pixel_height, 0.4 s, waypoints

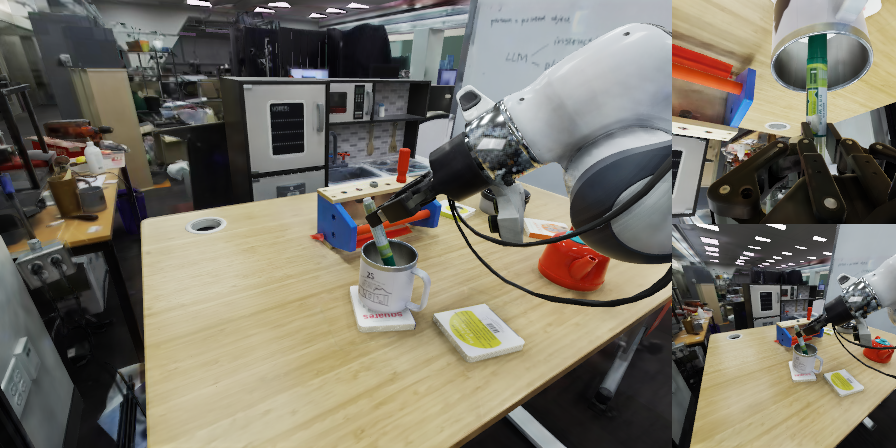R 71 206 446, -65 67 36, -48 0 -88, 18. Camera 367, 2 44 90, 100 -4 0

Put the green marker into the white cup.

R380228142500501502482
